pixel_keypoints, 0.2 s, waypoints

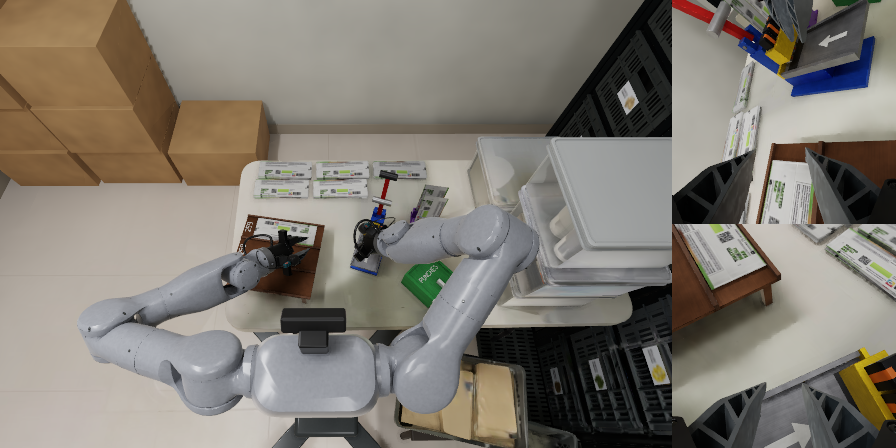R 74 62 1187, -40 5 91, 68 -66 33, 24. L -97 62 1161, 65 -28 70, 8 95 30, 36. Camera 1212, 1 -48 -88

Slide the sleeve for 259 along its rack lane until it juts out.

R505517536481518526488507524 L386546520417528522415505501
